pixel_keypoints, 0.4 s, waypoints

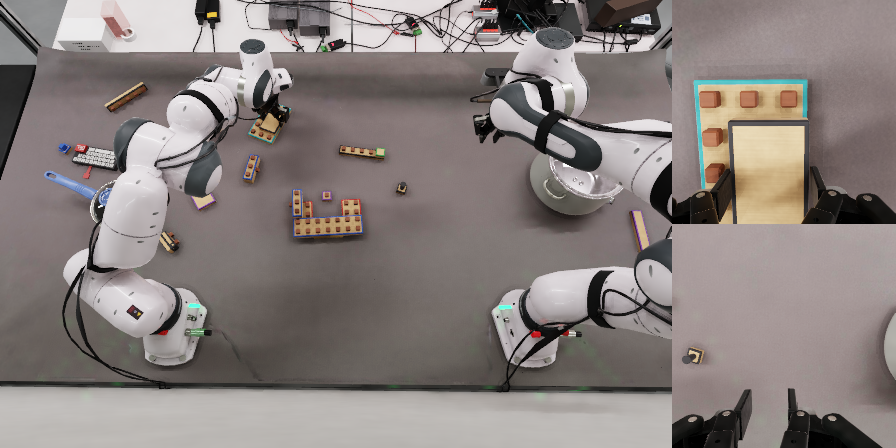R 419 -235 1070, 1 34 94, 100 1 -1, 34. L -226 -367 1397, 1 34 94, 92 37 -14, 67. Camera 1214, -1 -34 -94

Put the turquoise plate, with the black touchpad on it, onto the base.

R669332500643372500659373500 L432315502443350504433343500
